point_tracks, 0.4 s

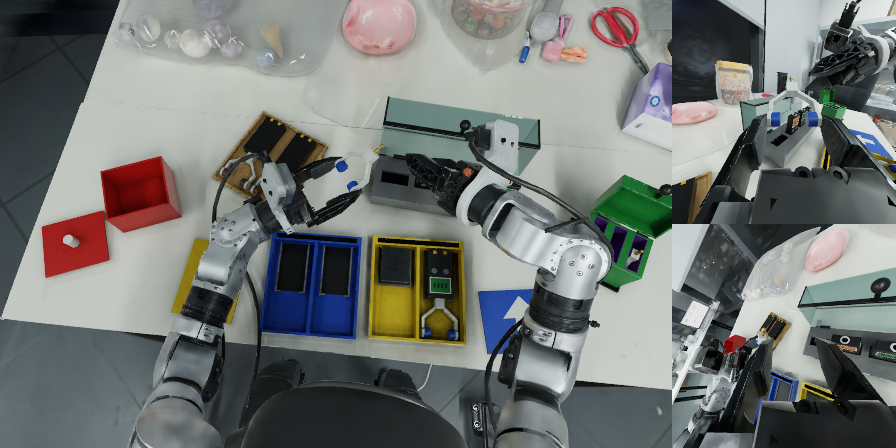R 117 -83 582, -49 -53 69, 80 3 59, 45. L 14 -65 616, 89 -46 1, 42 81 -41, 54. Camera 692, 0 -35 -94
0: (491.1, 207.4, 0.499)
1: (407.4, 158.3, 0.563)
2: (441.1, 164.1, 0.601)
10: (269.6, 217.2, 0.616)
11: (357.4, 198.3, 0.601)
12: (334.6, 158.0, 0.631)

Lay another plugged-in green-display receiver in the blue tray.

0: (485.6, 236.4, 0.523)
1: (427.7, 174.3, 0.600)
2: (469.4, 179.4, 0.620)
10: (266.0, 203.5, 0.575)
11: (359.6, 186.2, 0.568)
12: (342.4, 158.6, 0.611)
